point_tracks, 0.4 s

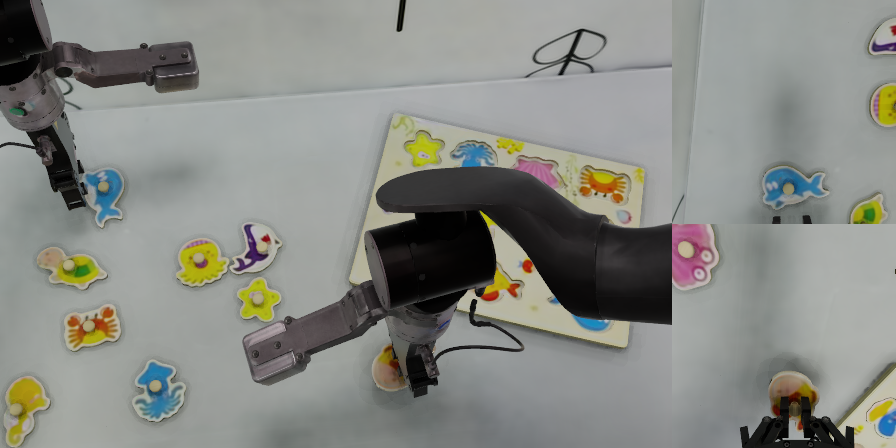R 67 133 819, 0 43 90, -28 -87 42, 11. L -285 -51 911, 0 43 90, 27 87 -42, 21. Camera 847, 0 -44 -90
0: (415.1, 318.9, 0.711)
1: (409.2, 374.2, 0.813)
2: (399.4, 344.8, 0.826)
10: (39.8, 116.2, 0.803)
11: (77.4, 192.8, 0.902)
12: (72.0, 161.1, 0.920)

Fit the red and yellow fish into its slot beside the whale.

0: (451.2, 283.9, 0.724)
1: (437.2, 338.2, 0.828)
2: (434.5, 319.1, 0.837)
10: (39.6, 116.1, 0.803)
11: (77.3, 192.7, 0.902)
12: (72.0, 161.2, 0.920)
